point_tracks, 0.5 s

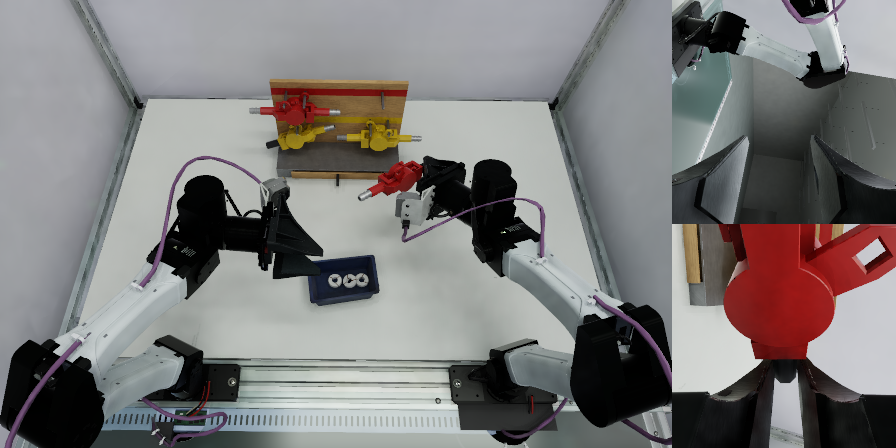R 177 -114 901, -61 -50 61, -4 -75 -66, 17. L -35 55 733, 99 9 5, 9 -61 -79, 54. Camera 938, 0 -50 -87
0: (474.8, 194.2, 0.827)
1: (425.4, 173.5, 0.913)
2: (427.0, 157.8, 0.889)
10: (238.6, 252.1, 0.727)
11: (315.5, 245.2, 0.703)
12: (312.9, 270.7, 0.762)

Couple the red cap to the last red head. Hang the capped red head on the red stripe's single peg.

0: (443.5, 178.8, 0.851)
1: (419.4, 158.9, 0.957)
2: (420.0, 149.9, 0.947)
10: (238.6, 251.9, 0.726)
11: (315.5, 244.9, 0.703)
12: (313.0, 270.4, 0.761)
